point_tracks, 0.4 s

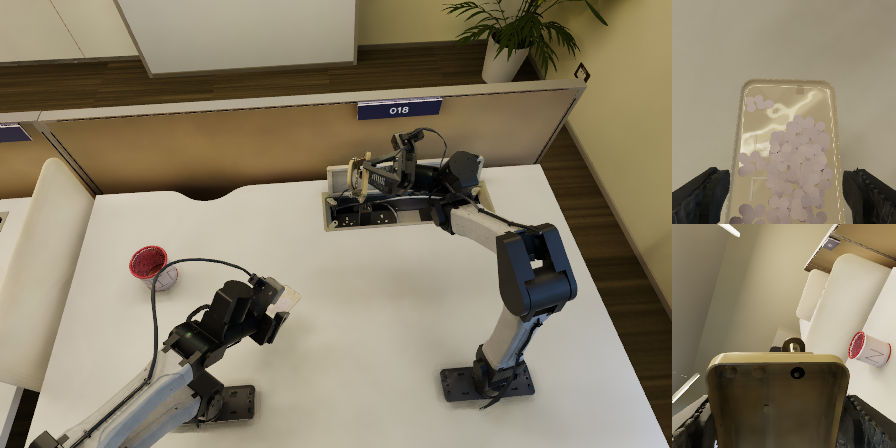R 67 -112 837, -99 -12 -6, -9 22 97, 52. L -142 193 906, 44 -7 89, 80 49 -35, 54. Camera 969, -1 -53 -84
0: (423.3, 178.2, 0.845)
1: (370.5, 164.5, 0.802)
2: (364.9, 176.4, 0.872)
10: (239.0, 324.1, 0.799)
11: (286.0, 317.9, 0.893)
12: (261.9, 299.4, 0.919)

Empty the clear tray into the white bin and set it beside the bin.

0: (423.3, 178.2, 0.845)
1: (368.8, 168.1, 0.822)
2: (366.4, 173.2, 0.852)
10: (231.0, 317.1, 0.794)
11: (266.1, 295.0, 0.905)
12: (237.1, 289.9, 0.913)
